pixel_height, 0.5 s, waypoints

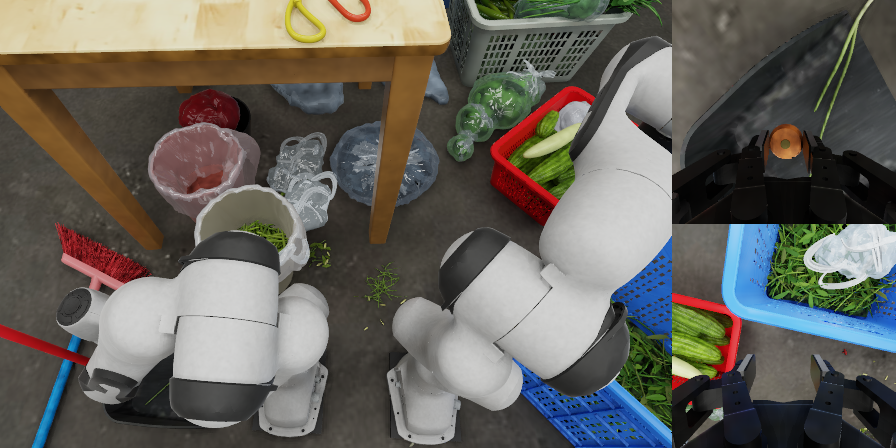R 566 682 482, 0 100 0, -60 0 -80, 49. L -449 1032 228, 5 100 2, 84 -3 -54, 30. Camera 1146, 0 88 48, 100 0 0

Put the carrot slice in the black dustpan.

L165349051502496499470
